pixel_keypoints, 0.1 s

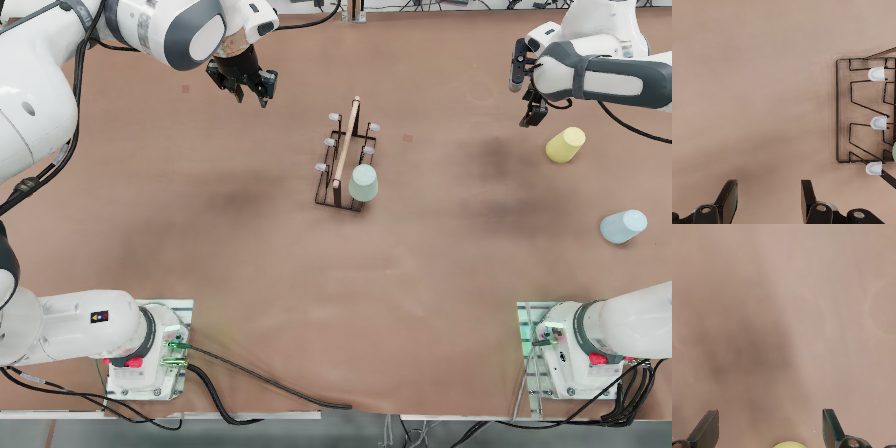R 472 -280 999, 4 32 95, 22 -93 30, 72. L -177 -263 852, 3 30 95, 97 20 -9, 46. Camera 1050, -3 -30 -95

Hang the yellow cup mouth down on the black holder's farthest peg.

R757296504728367504730315504 L402257500431319500404311500
